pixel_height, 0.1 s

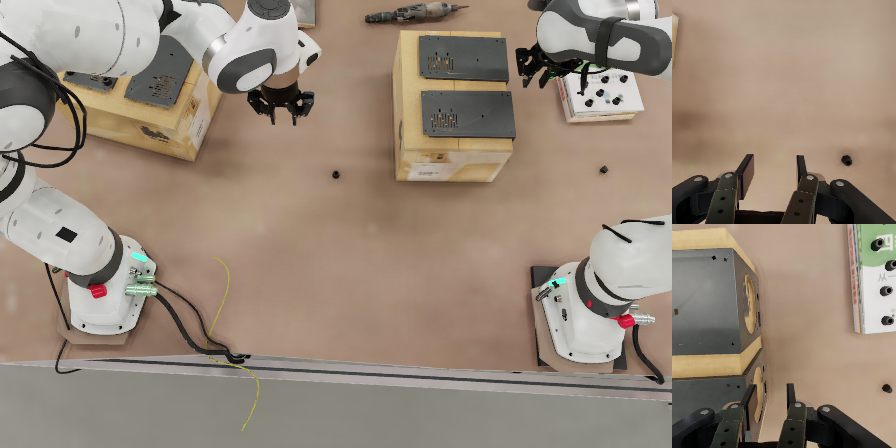R 440 988 671, -1 100 -4, 100 1 -4, 32. L -105 1051 611, 0 100 -2, 100 0 -4, 44. Camera 1205, 1 94 33, 100 -1 0

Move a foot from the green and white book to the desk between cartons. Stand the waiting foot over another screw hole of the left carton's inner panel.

R554079202504499498501 L301127135502499499499
